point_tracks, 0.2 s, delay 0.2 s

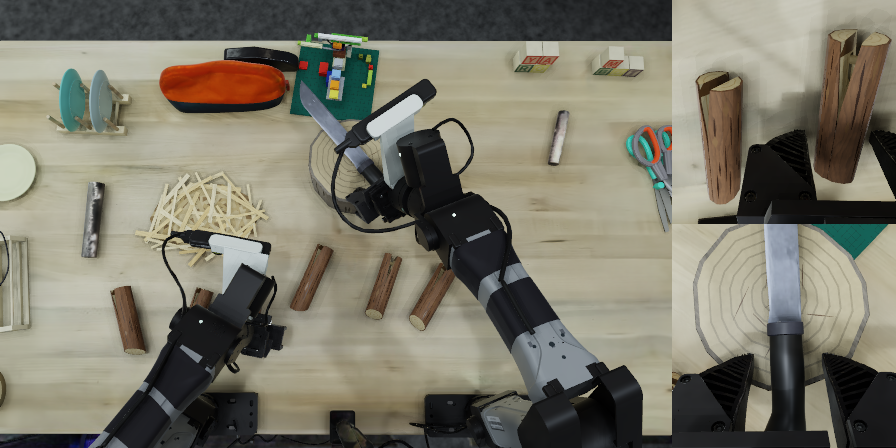R 68 -81 796, -35 -30 89, 80 -59 11, 60. L -157 189 837, 0 18 98, 98 19 -4, 58. Camera 870, 0 -19 -98
0: (409.9, 193.7, 0.689)
1: (357.3, 190.3, 0.791)
2: (394.1, 163.5, 0.800)
10: (234.2, 332.1, 0.719)
11: (269.9, 333.2, 0.835)
12: (227.7, 324.6, 0.838)

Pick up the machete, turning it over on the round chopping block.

0: (411.3, 195.1, 0.686)
1: (368.2, 186.0, 0.791)
2: (386.7, 172.6, 0.796)
10: (234.0, 331.9, 0.719)
11: (258.8, 330.9, 0.836)
12: (238.4, 326.8, 0.837)
